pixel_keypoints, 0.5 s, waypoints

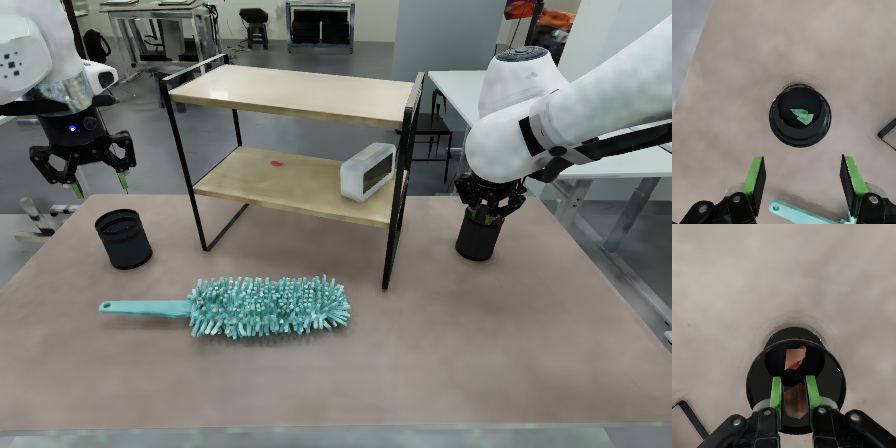R 304 -11 769, 13 69 71, 74 41 -53, 22. L -417 -65 658, -13 67 73, 86 -29 42, 65. Camera 674, 2 -80 -60

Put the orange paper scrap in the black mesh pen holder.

R654436517639497508648503523 L242361500294437500241455500
